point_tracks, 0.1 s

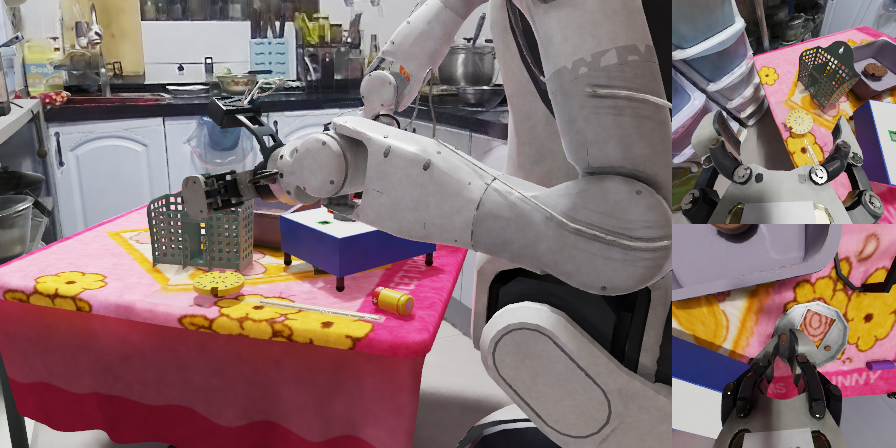R 32 -63 1368, -30 87 39, 46 -22 86, 10. L -170 -46 894, -73 10 67, 65 -21 73, 126. Camera 395, 0 -96 -28
0: (368.0, 145.7, 1.321)
1: (347.5, 196.6, 1.355)
2: (353.4, 194.2, 1.380)
10: (273.6, 179.8, 0.813)
11: (256.1, 184.3, 0.947)
12: (176.7, 201.7, 0.840)

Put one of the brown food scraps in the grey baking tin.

0: (356.2, 128.8, 1.313)
1: (333.1, 178.8, 1.348)
2: (337.0, 177.6, 1.366)
